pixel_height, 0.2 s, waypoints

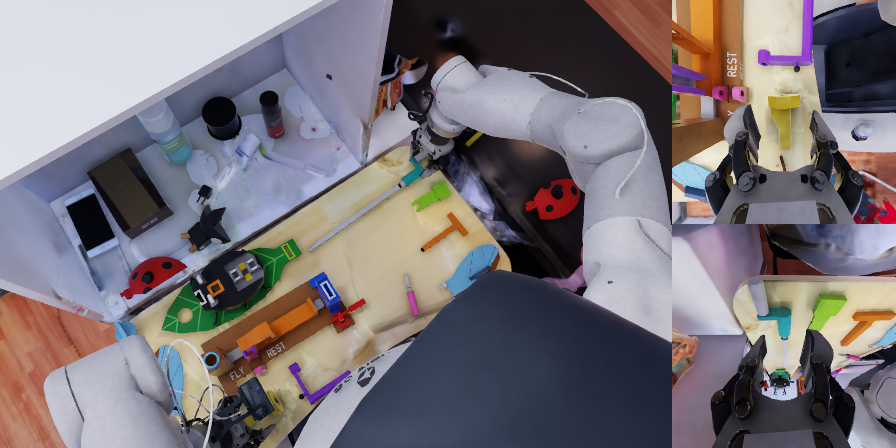R 185 1110 483, -17 97 -16, 59 -3 -80, 47. L -143 1118 -24, 52 77 37, 57 0 -82, 71. Camera 1150, 0 95 30, 100 0 0

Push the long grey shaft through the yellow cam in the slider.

R421164041500500500501 L266408025500500499501
